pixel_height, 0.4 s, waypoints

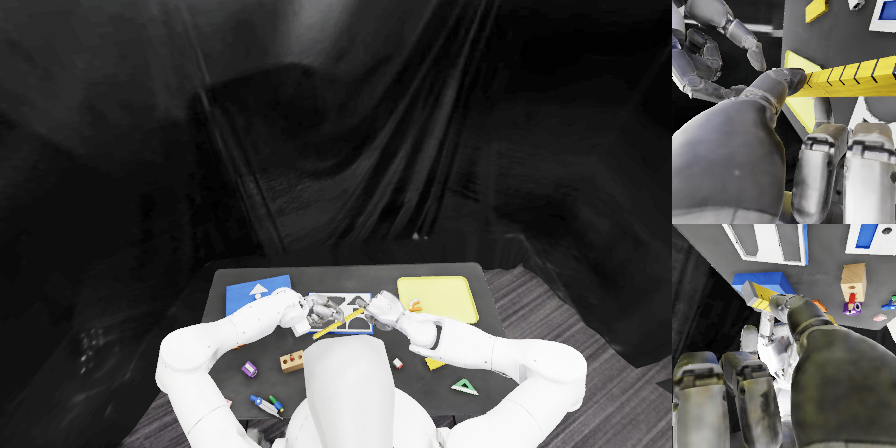R 63 1006 498, -39 81 44, 46 58 -67, 25, tips -44 -79 198, -42 -111 197, -22 -77 99, -3 -78 93, 16 -85 82. L -10 1042 487, 81 44 -38, -11 76 64, 17, tips -46 78 195, -47 104 194, -28 75 100, -8 77 94, 9 86 86. Camera 1231, -2 75 66, 100 3 0

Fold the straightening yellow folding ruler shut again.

R360311199499501498503i500500500 L342319189500500500483r500500500
